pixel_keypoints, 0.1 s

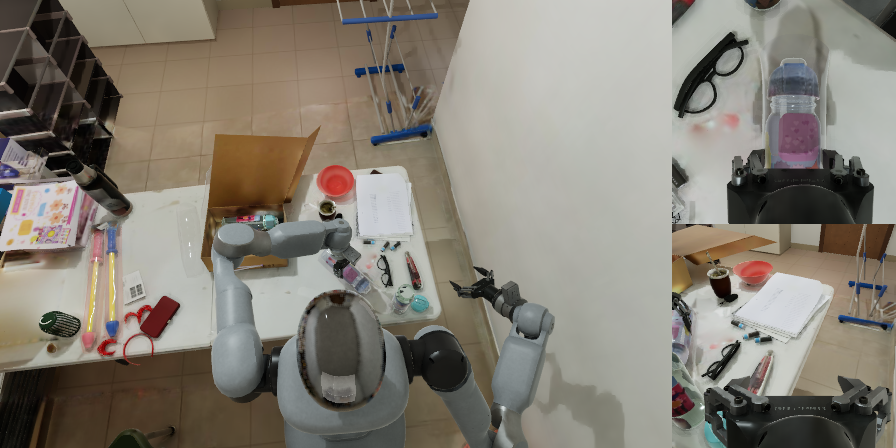R 438 173 1262, -39 -34 86, 87 -44 22, 102. L 48 192 1439, 17 53 83, -69 66 -29, 64. Camera 1404, -1 -45 -89

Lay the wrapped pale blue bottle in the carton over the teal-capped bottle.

L507551495508576499515565491
